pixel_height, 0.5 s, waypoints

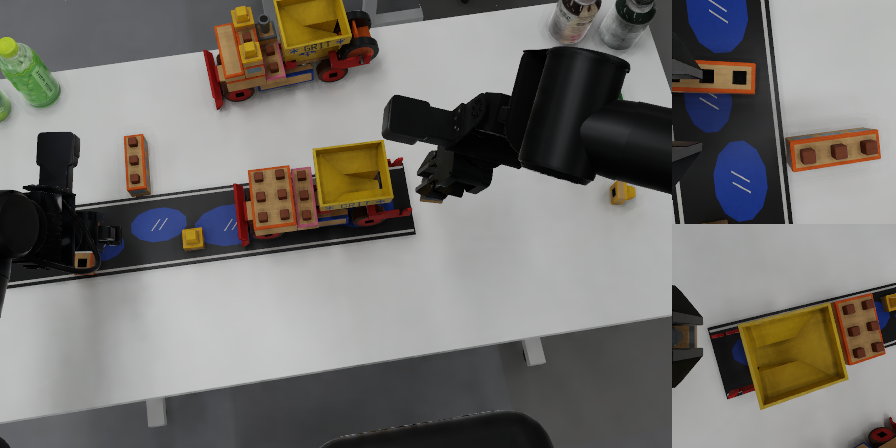R 126 917 358, -33 94 4, 12 0 99, 18. L -360 1040 316, 0 97 23, 100 0 2, 49. Camera 1113, 0 95 31, 100 0 0

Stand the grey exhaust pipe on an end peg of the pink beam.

R383161226501491501482 L073240063493502500496
